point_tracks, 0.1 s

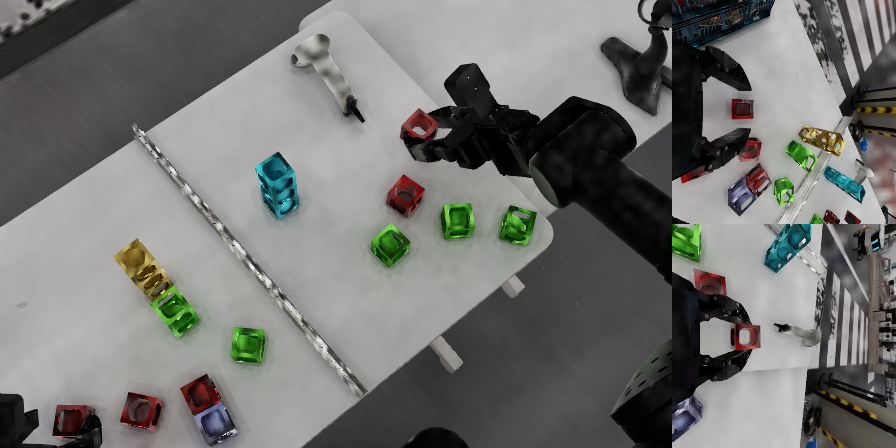R 142 -155 1246, -52 -18 84, 67 -69 27, 44. L -391 280 1064, 1 -24 97, 100 3 -1, 73. Camera 1167, 0 -36 -93
0: (468.3, 137.4, 1.146)
1: (408.2, 144.3, 1.237)
2: (432.8, 119.2, 1.255)
10: (28.1, 465.6, 0.947)
11: (95.2, 420.1, 1.063)
12: (30.6, 418.4, 1.064)

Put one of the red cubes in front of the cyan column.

0: (455.6, 146.2, 1.122)
1: (404.3, 142.2, 1.219)
2: (412.3, 134.4, 1.225)
10: (28.1, 465.6, 0.947)
11: (95.4, 420.1, 1.063)
12: (30.3, 418.4, 1.064)
